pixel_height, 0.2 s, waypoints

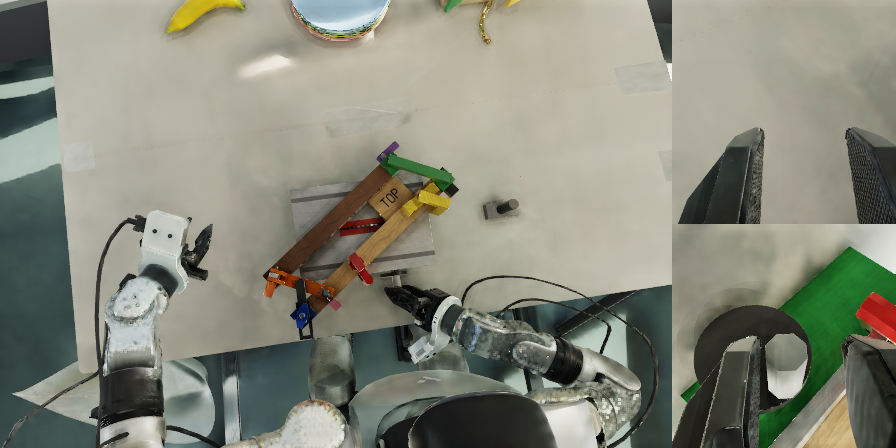R 104 781 12, -69 60 40, -69 -72 -10, 28. L -202 664 101, 23 65 73, 95 0 -30, 28. Camera 833, 0 99 16, 100 0 0

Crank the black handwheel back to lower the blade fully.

R398287049501501498501 L199227170500500500501
